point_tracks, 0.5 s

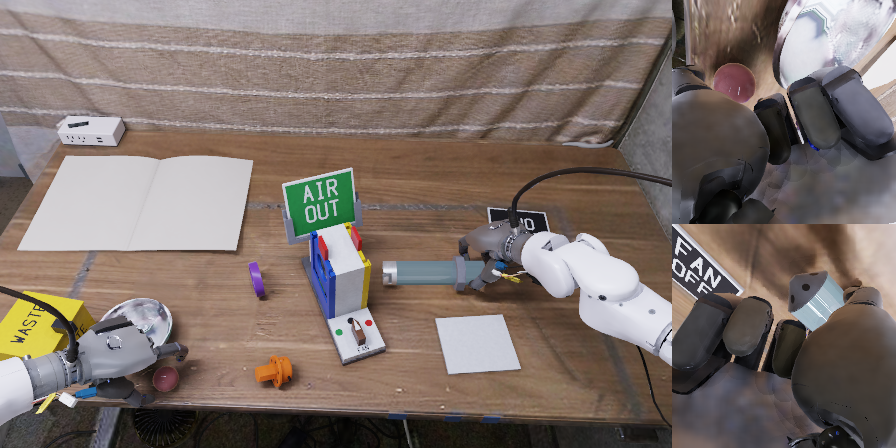R 270 97 970, -13 65 75, -5 75 -66, 46, tips -17 -140 238, -16 -193 238, 4 -138 136, 28 -137 128, 36 -151 114. L -297 257 825, 7 54 84, 49 -75 44, 65, tips -63 132 223, -61 206 224, -24 140 124, -1 144 121, 16 150 113. Camera 824, 1 -66 -75
0: (494.8, 234.6, 0.880)
1: (469.8, 259.6, 0.992)
2: (474.2, 286.6, 0.948)
3: (-0.017, -0.140, 0.238)
4: (-0.016, -0.193, 0.238)
5: (0.004, -0.138, 0.136)
6: (0.028, -0.137, 0.128)
7: (0.036, -0.151, 0.114)
10: (130.0, 353.8, 0.725)
11: (175.9, 354.5, 0.844)
12: (143.2, 399.2, 0.806)
13: (-0.063, 0.132, 0.223)
14: (-0.061, 0.206, 0.224)
15: (-0.024, 0.140, 0.124)
16: (-0.001, 0.144, 0.121)
17: (0.016, 0.150, 0.113)

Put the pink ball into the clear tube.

0: (494.9, 234.5, 0.880)
1: (471.3, 268.6, 0.977)
2: (472.7, 276.9, 0.963)
3: (-0.017, -0.139, 0.238)
10: (132.6, 355.3, 0.732)
11: (170.5, 366.2, 0.842)
12: (154.1, 389.0, 0.823)
13: (-0.057, 0.145, 0.222)
14: (-0.056, 0.194, 0.223)
